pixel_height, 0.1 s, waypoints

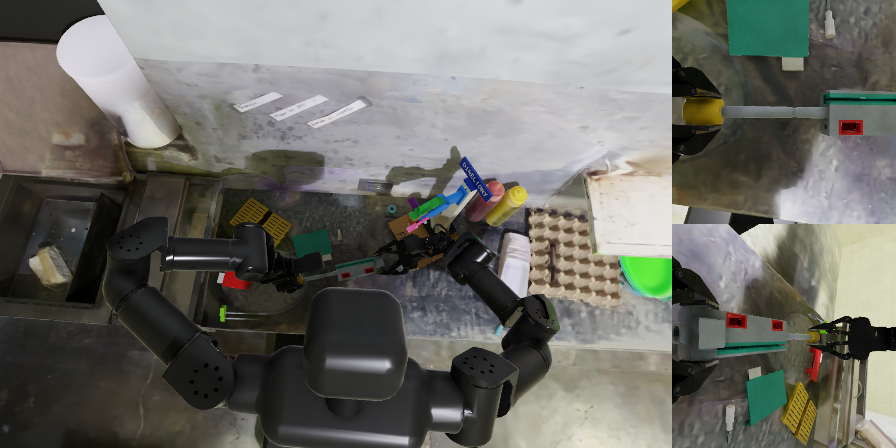R 151 1198 305, -84 50 -19, -21 0 98, 48. L -103 1198 251, 26 96 4, 20 -1 -98, 24. Camera 1284, 1 94 34, 100 -1 0

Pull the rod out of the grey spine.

R379264086500500500455 L280285085501499500476
